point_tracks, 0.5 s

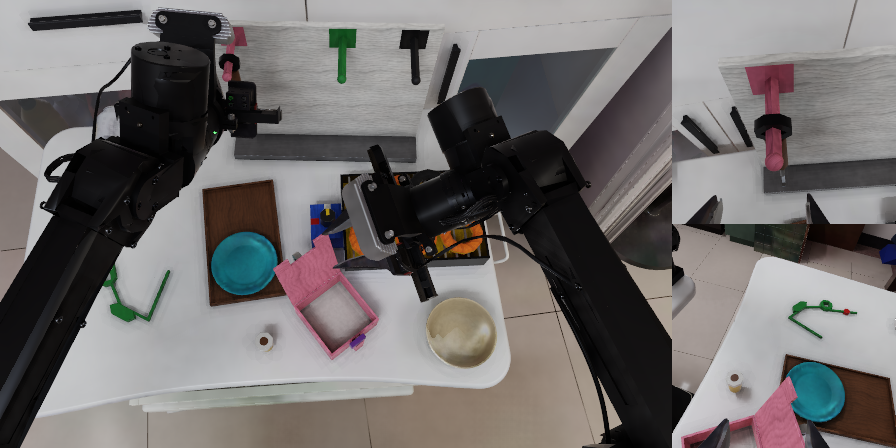R 3 26 571, -85 37 37, -30 -92 24, 38. L -140 -155 600, 4 -55 84, 100 7 0, 44. Camera 761, 0 -38 -93
0: (439.2, 205.3, 0.526)
1: (346.4, 272.3, 0.564)
2: (330.7, 223.4, 0.578)
10: (185.7, 131.1, 0.500)
11: (242.7, 91.8, 0.600)
12: (187.7, 88.0, 0.600)

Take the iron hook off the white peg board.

0: (439.5, 205.4, 0.526)
1: (346.6, 272.3, 0.564)
2: (330.9, 223.4, 0.578)
10: (195.8, 119.2, 0.503)
11: (246.0, 77.1, 0.601)
12: (190.9, 77.4, 0.601)
